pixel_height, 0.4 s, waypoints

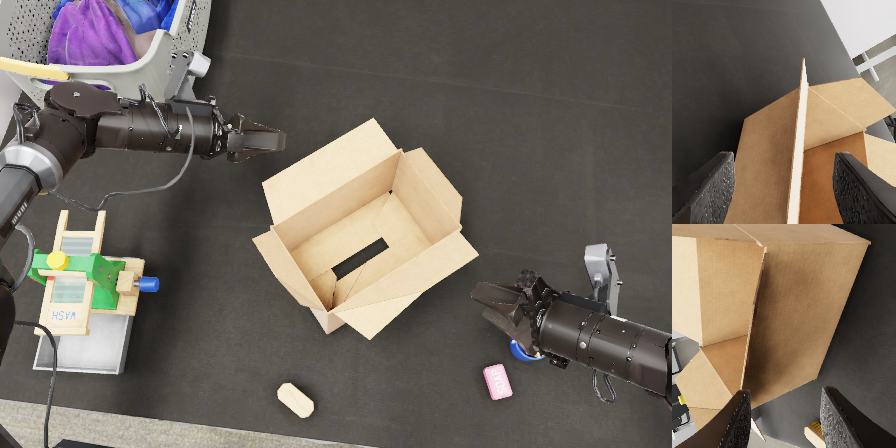R 181 680 167, -68 58 45, 44 81 -38, 36. L -87 649 370, 86 48 17, 49 -68 -55, 51. Camera 854, 0 93 36, 100 0 0

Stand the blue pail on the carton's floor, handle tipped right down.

R514308164537448455501 L181187205495480545501
